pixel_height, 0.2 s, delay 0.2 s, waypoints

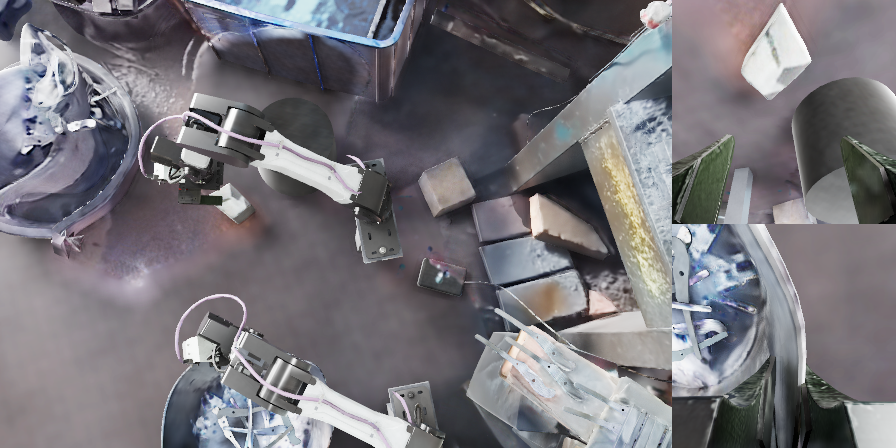R -246 1421 -47, -43 89 -17, -18 10 98, 16. L -295 1345 366, -19 98 3, 1 -3 100, 87. Camera 1571, 0 98 19, 100 0 0

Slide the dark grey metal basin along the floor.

R239324163511506502484 L219184223499501499500
